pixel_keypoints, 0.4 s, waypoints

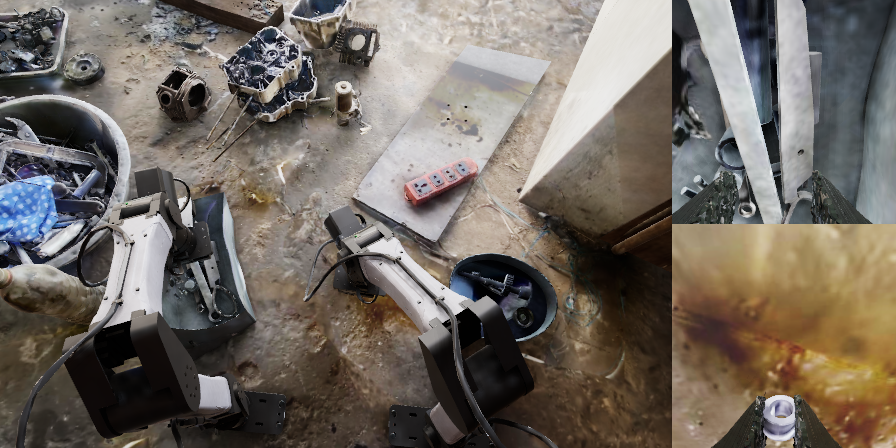R 49 134 842, -1 40 92, 99 15 -6, 15. L -288 63 808, -5 30 95, 96 -25 13, 37. Camera 865, 1 -39 -92

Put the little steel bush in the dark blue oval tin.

R549549374537578391547580392 L322497389362530399334541400
